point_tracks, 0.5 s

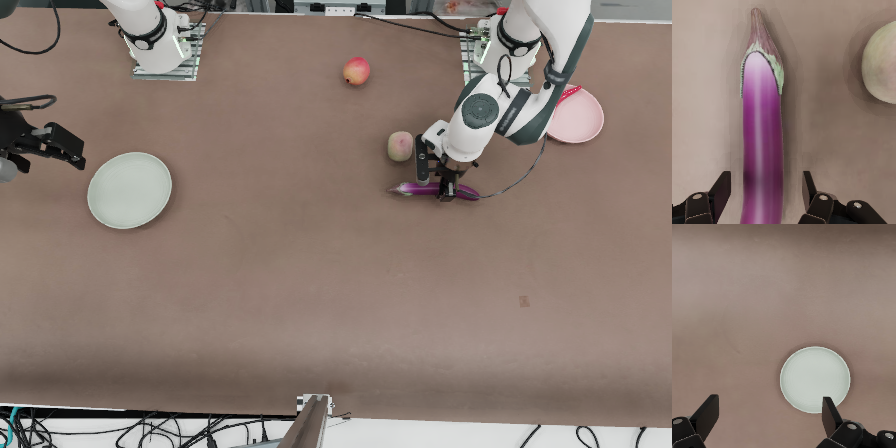R -456 -93 656, 3 32 95, -100 4 2, 89. L 281 -104 1087, 1 31 95, 2 -95 31, 64. Camera 1034, 0 -32 -95
0: (-5.1, 126.5, 0.542)
1: (89.3, 165.4, 0.655)
2: (23.7, 168.5, 0.657)
10: (451.8, 165.6, 0.973)
11: (438.9, 171.4, 1.100)
12: (440.8, 199.9, 1.074)

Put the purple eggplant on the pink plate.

0: (-5.1, 126.5, 0.542)
1: (89.3, 165.3, 0.655)
2: (23.7, 168.4, 0.657)
10: (450.3, 169.9, 0.988)
11: (437.7, 175.3, 1.115)
12: (439.6, 203.6, 1.088)
